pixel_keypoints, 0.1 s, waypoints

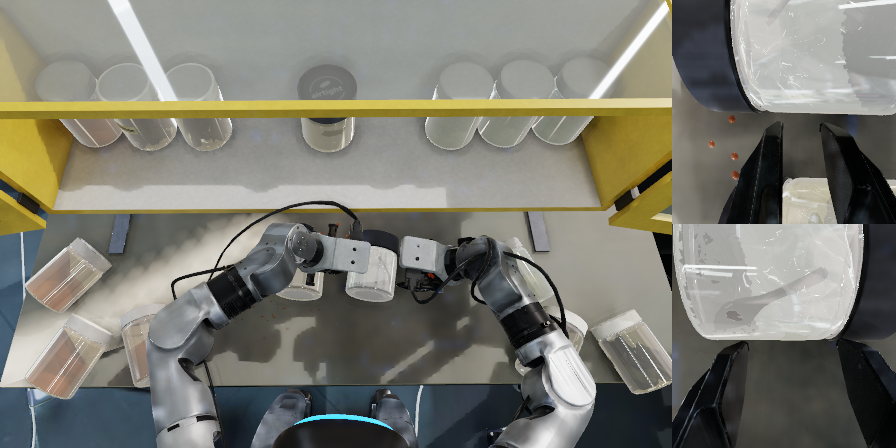R 118 80 784, -61 16 78, 14 -94 30, 47. L 11 66 787, 47 23 85, -14 97 -18, 19. Camera 805, 0 -41 -91

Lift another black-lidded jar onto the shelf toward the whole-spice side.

R622561515565598514569540515 L471535515504567514507540513
